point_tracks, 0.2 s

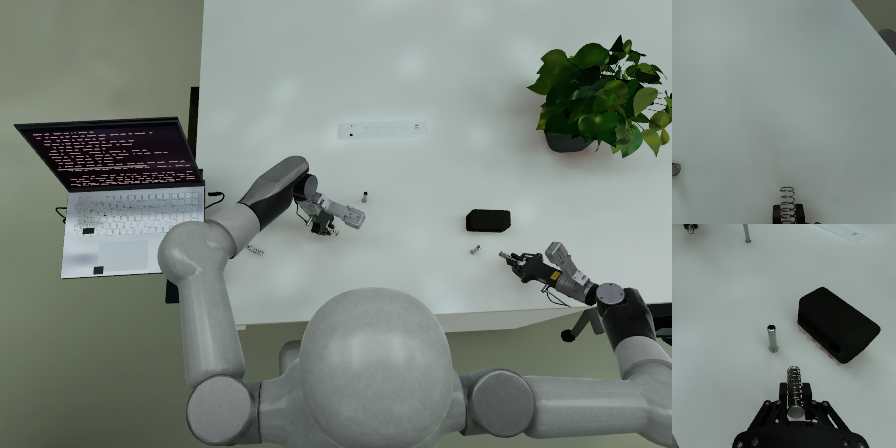R 494 100 1246, -62 -34 70, 66 -71 24, 16. L -21 14 1302, 29 45 84, -45 84 -30, 16. Camera 1277, 1 -32 -95
0: (555.4, 278.6, 1.161)
1: (510.0, 264.8, 1.241)
2: (517.4, 255.5, 1.250)
10: (315.0, 208.8, 1.201)
11: (325.8, 234.0, 1.296)
12: (331.4, 223.6, 1.307)

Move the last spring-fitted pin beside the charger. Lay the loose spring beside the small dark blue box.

0: (553.1, 281.6, 1.180)
1: (509.9, 265.3, 1.260)
2: (514.0, 260.2, 1.265)
10: (315.1, 208.8, 1.201)
11: (327.1, 231.6, 1.299)
12: (330.3, 225.8, 1.305)
